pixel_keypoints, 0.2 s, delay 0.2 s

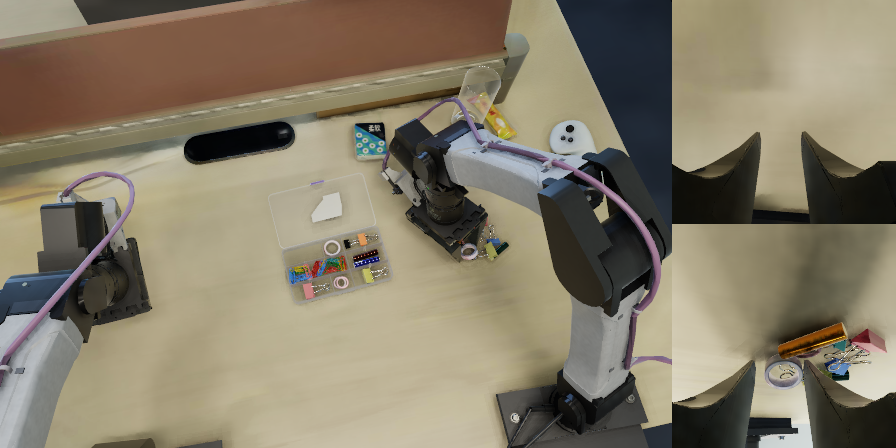R 212 38 906, 19 45 87, 73 -66 18, 37. L -294 111 776, -11 0 99, 97 -24 10, 30. Camera 868, 0 -38 -92

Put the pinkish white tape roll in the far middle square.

R626485500616546502633522499 L271634500313608500282620500
